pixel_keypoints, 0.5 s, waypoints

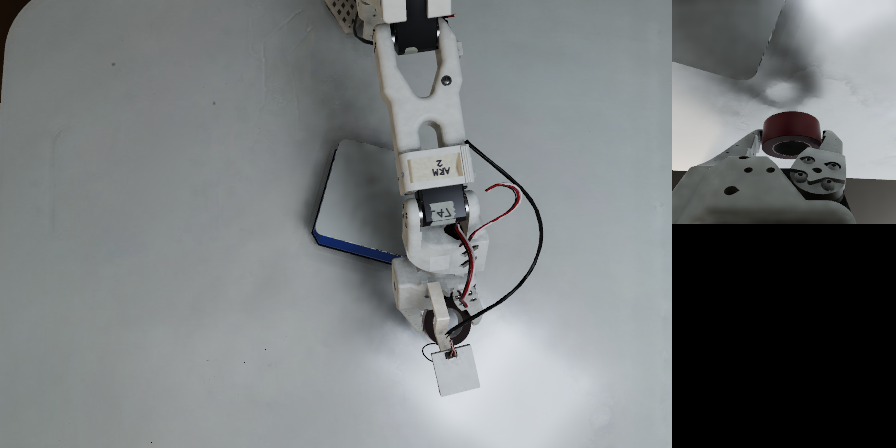R 99 93 517, 9 68 73, 99 -13 1, 44. Camera 568, -2 -16 -99

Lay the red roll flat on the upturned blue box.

R621508414600653422623649422
